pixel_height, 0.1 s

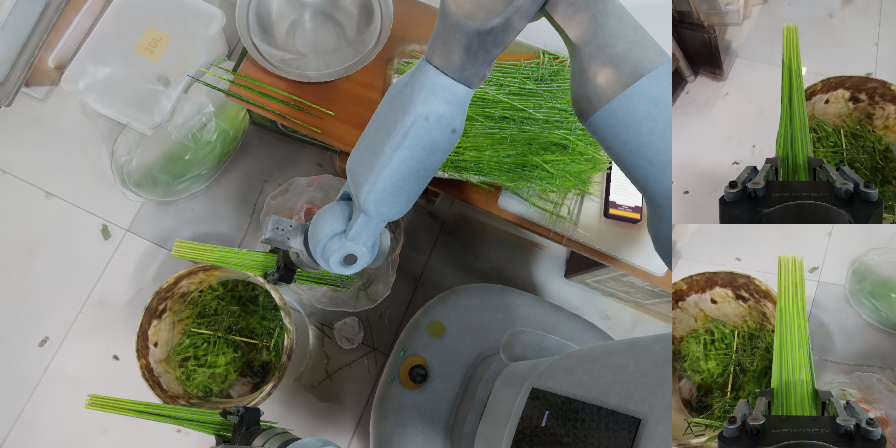R -127 895 145, -46 89 2, 18 7 98, 43. L -192 851 -129, -56 82 9, 16 1 99, 31. Camera 1010, 0 97 24, 100 0 0

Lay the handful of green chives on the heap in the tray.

R283253121499499502489 L219424160500500500491
